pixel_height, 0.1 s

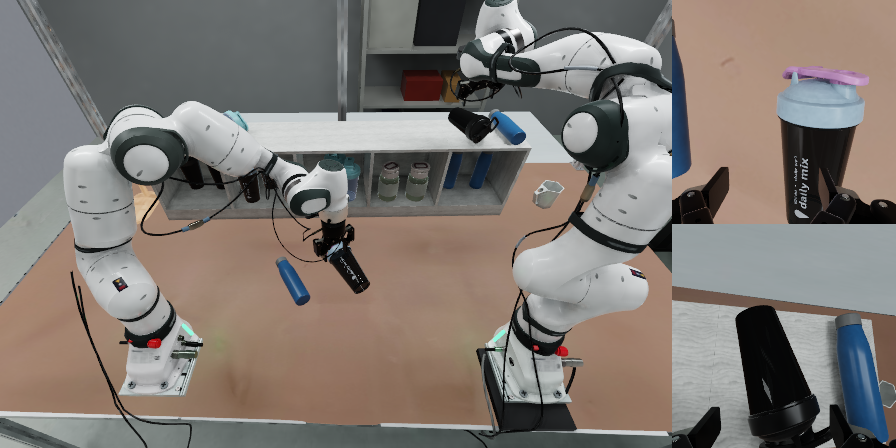R 484 487 1096, 23 90 36, 96 -26 3, 89. L -11 847 707, 3 100 -4, 86 0 51, 77. Camera 967, -1 70 71, 100 1 0

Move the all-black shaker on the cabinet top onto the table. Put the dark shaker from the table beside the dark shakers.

R475099474487488511500 L342256120494500498501
